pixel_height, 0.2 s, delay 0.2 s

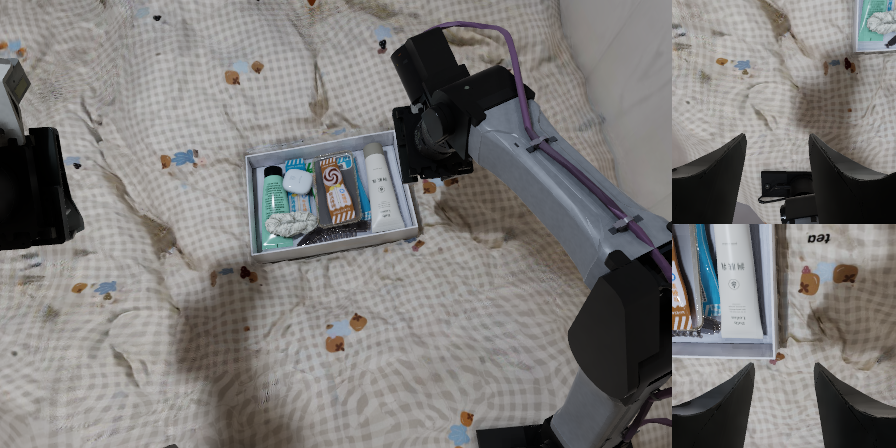R 121 671 336, -2 94 34, 99 -2 13, 44. L -295 470 187, -4 87 49, 100 1 7, 47. Camera 810, -2 93 36, 100 2 0

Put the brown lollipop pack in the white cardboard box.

R424171144501498502499 L050219341500500500499
